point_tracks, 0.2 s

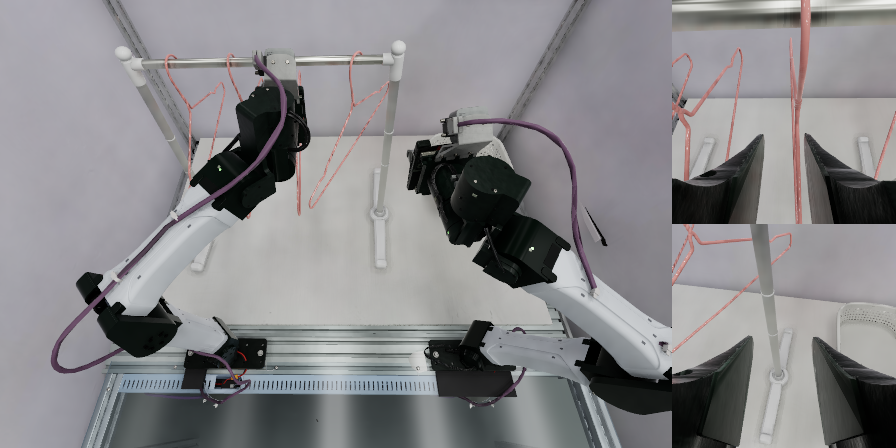R 158 -129 555, -14 -84 52, 99 -14 4, 46. L -94 -216 600, -3 -80 59, 100 -2 2, 30. Camera 851, -2 -51 -86
0: (446.1, 206.1, 0.492)
1: (406.3, 153.9, 0.554)
2: (442.6, 149.2, 0.556)
10: (282.8, 153.8, 0.529)
11: (300.3, 111.8, 0.600)
12: (274.2, 112.1, 0.599)

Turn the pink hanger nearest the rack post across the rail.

0: (446.1, 206.1, 0.492)
1: (406.1, 153.9, 0.554)
2: (442.8, 149.2, 0.556)
10: (284.9, 170.4, 0.503)
11: (305.9, 124.3, 0.573)
12: (279.2, 124.0, 0.574)
